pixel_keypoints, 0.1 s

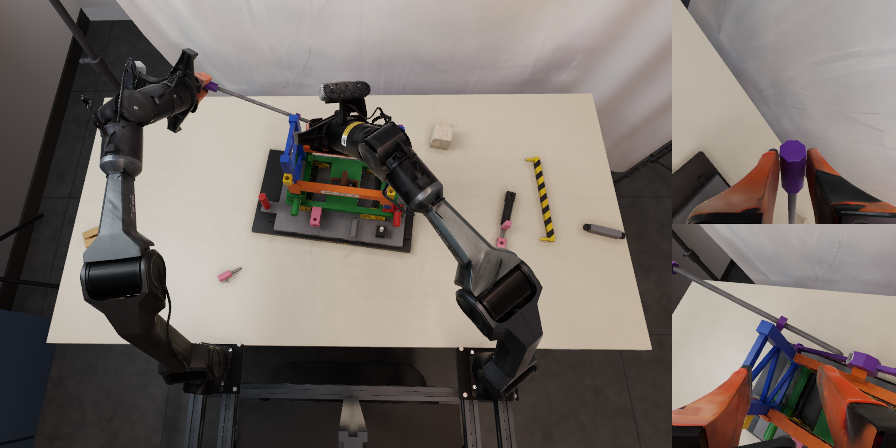R -23 -185 778, -43 -34 84, 90 -19 39, 50. L -269 -281 816, 29 -51 81, 41 -70 -59, 17. Camera 980, -3 -33 -94

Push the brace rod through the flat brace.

R517371500469359498505354501 L335318504373289511370303498
